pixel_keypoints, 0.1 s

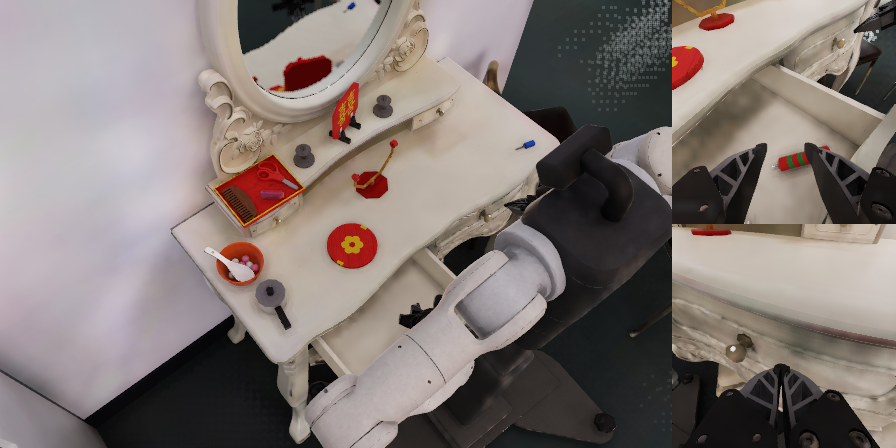R 472 -44 1532, -73 -8 68, 51 -73 45, 0. L 213 199 1320, 6 -24 97, 98 17 -1, 39. Camera 1357, 0 -52 -85

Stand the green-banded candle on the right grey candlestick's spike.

R717480500672480500675472500 L591651509602626508575615509
